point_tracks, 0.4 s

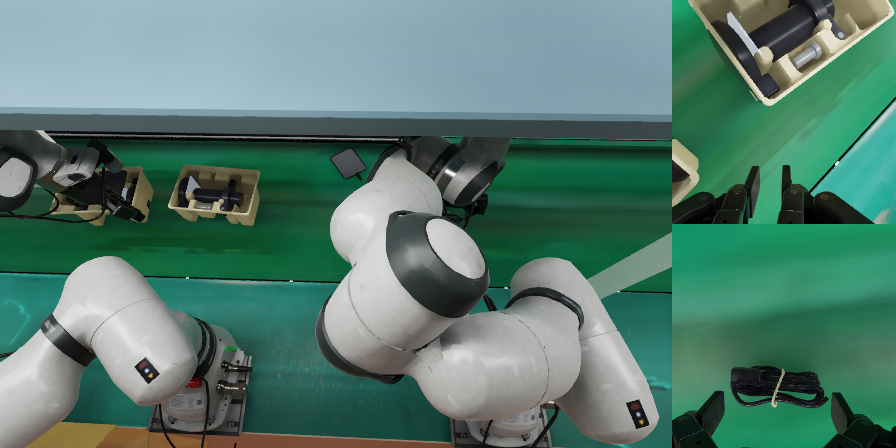R 298 -21 982, 2 46 89, 99 13 -10, 89. L -493 -23 911, 37 44 82, 68 47 -56, 23. Camera 931, -3 -46 -89
0: (460.1, 192.0, 0.876)
1: (427.0, 213.5, 0.988)
2: (468.7, 218.9, 0.977)
10: (92.2, 189.8, 0.813)
11: (139.9, 218.7, 0.899)
12: (133.3, 210.9, 0.923)

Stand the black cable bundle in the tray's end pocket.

0: (458.6, 194.7, 0.889)
1: (426.1, 215.5, 1.000)
2: (467.2, 220.8, 0.990)
10: (92.2, 189.8, 0.813)
11: (140.0, 218.8, 0.899)
12: (133.3, 210.8, 0.923)
